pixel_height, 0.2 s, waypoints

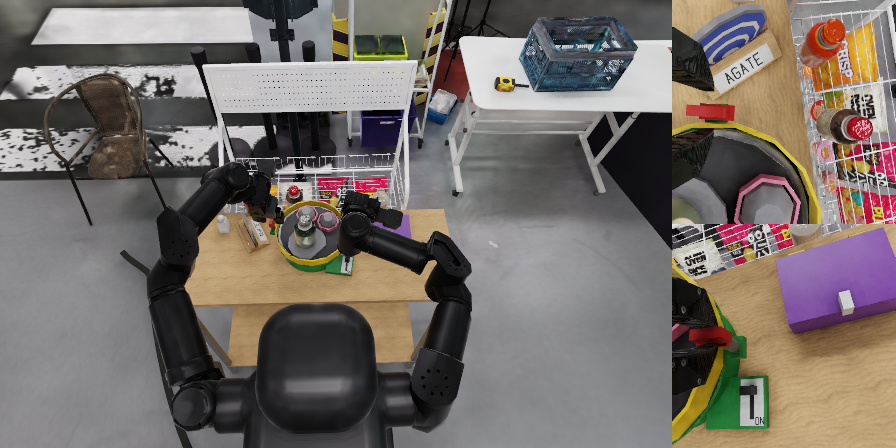R 57 1130 708, -6 97 25, -22 24 -95, 13. L -204 1129 745, 2 97 25, 99 1 -14, 37. Camera 1361, 1 84 55, 100 -1 0

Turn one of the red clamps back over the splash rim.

R351231232500500500498 L271221232500500500497
